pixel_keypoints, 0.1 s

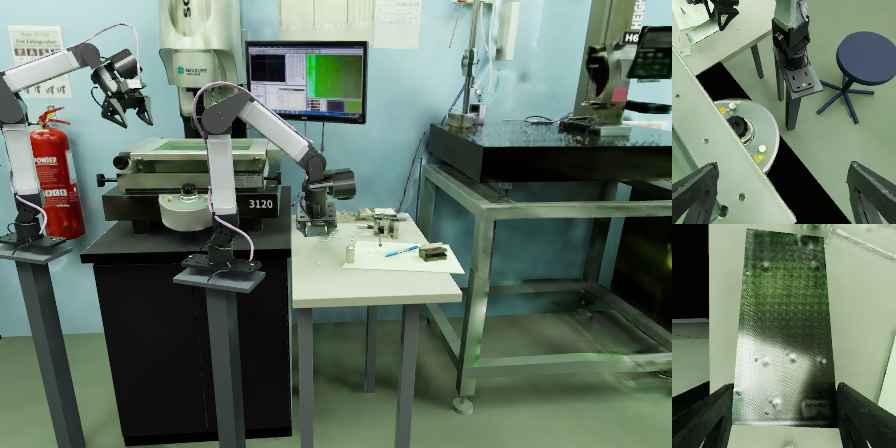R -55 24 1315, -2 66 75, 100 -3 6, 59. L -555 -283 1296, 60 78 -16, -55 25 -79, 74. Camera 515, 1 -95 -32

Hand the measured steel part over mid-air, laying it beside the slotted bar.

R478485507471525508484525507 L281302500289351503317347497
